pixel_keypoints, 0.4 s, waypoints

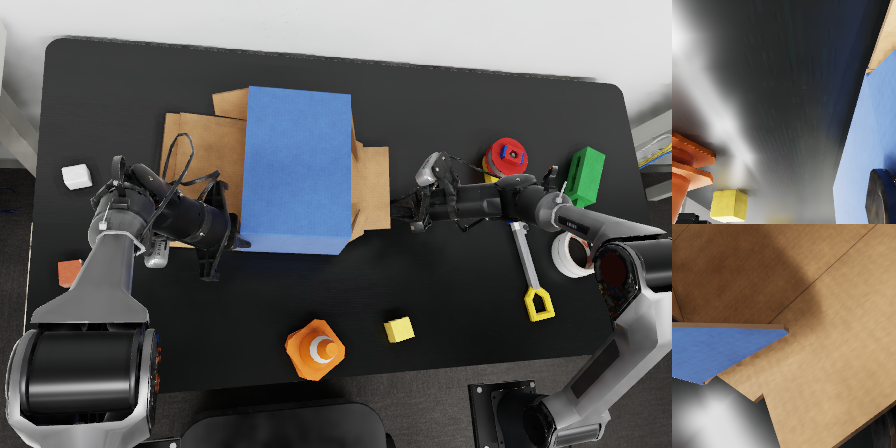R 94 -27 898, -89 8 45, 35 -51 78, 0. L -147 26 777, 40 26 88, 4 -96 27, 3. Camera 850, 25 -24 -94

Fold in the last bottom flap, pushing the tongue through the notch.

R616459482546475472549467473 L373491506417512508415529510
